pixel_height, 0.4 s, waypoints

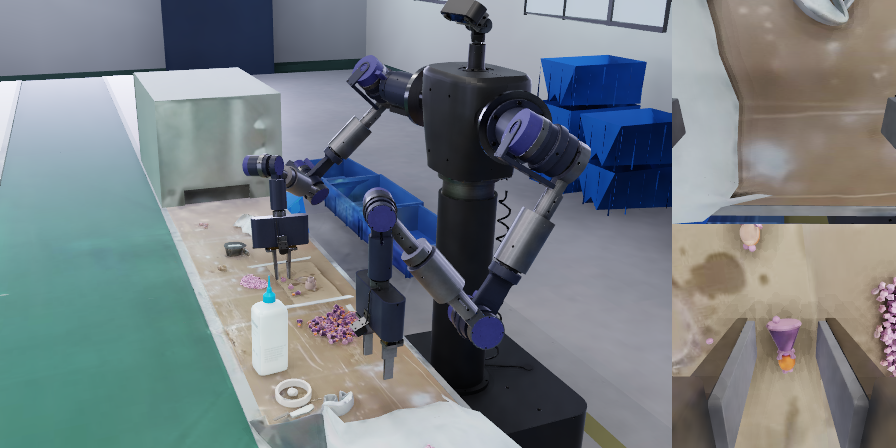R -151 854 1922, 4 98 -17, -97 0 -23, 26. L 84 772 1309, 0 100 1, -36 -1 93, 90. Camera 877, 0 34 94, 100 0 0

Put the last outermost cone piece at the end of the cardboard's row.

R283271033500499501497 L378360105500500500500
